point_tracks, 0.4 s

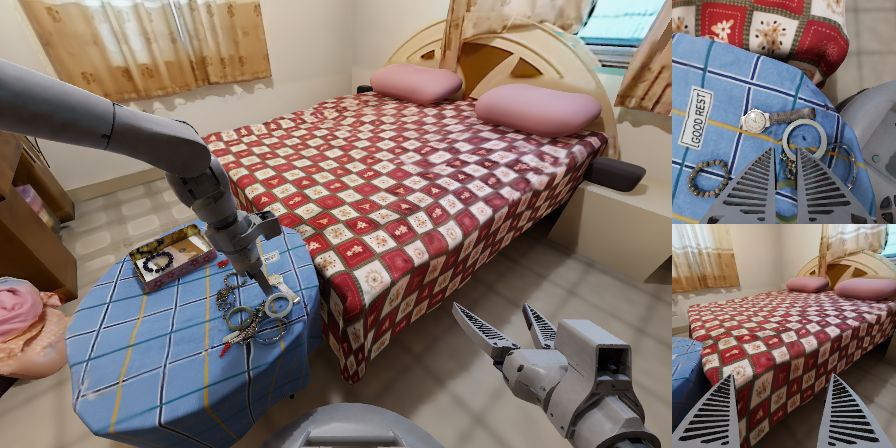R 284 157 494, -1 -30 95, 100 2 1, 119. L -180 162 691, 15 71 69, 59 49 -64, 26. Base. Camera 613, -1 -79 -62
0: (539.5, 361.9, 0.379)
1: (454.0, 309.7, 0.493)
2: (529.7, 310.8, 0.495)
10: (247.9, 258.0, 0.609)
11: (269.3, 293.3, 0.677)
12: (261.5, 281.7, 0.706)
base: (0.000, 0.000, 0.000)

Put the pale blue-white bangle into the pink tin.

0: (539.6, 362.0, 0.379)
1: (454.1, 309.7, 0.493)
2: (529.7, 310.8, 0.495)
10: (254.7, 261.7, 0.628)
11: (275.0, 295.8, 0.695)
12: (267.0, 284.0, 0.725)
